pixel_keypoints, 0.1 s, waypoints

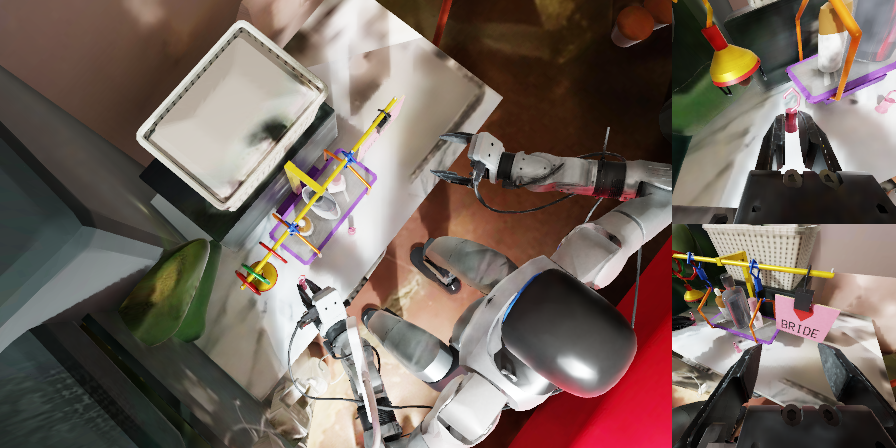R 190 -126 1004, -90 -22 38, 29 -95 13, 60. L -62 122 1081, -57 -67 48, 82 -48 30, 11. Camera 1170, 0 -14 -99

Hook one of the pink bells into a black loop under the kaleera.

R670415500598430500609365500 L502655502469584499461593504
